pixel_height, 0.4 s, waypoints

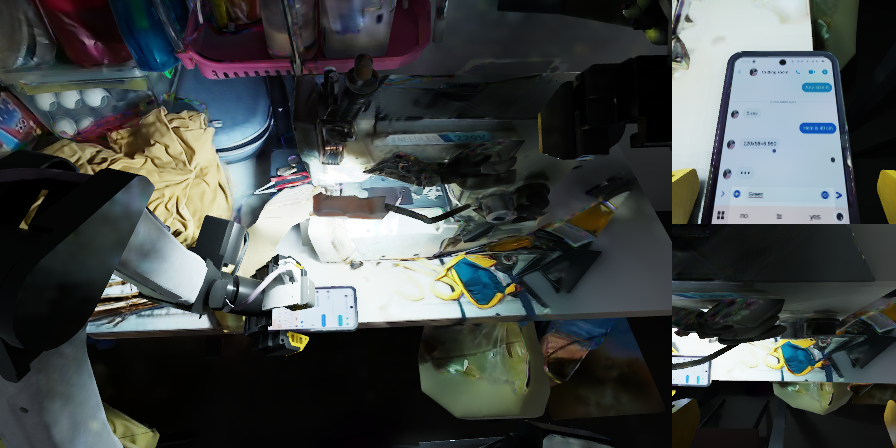R 256 253 243, -3 88 48, 100 0 7, 94. L -42 627 194, 77 64 3, 4 -1 -100, 93. Camera 649, 2 87 50, 100 -3 0

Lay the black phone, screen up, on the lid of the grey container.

R610133396500500500500 L299309017500499500501
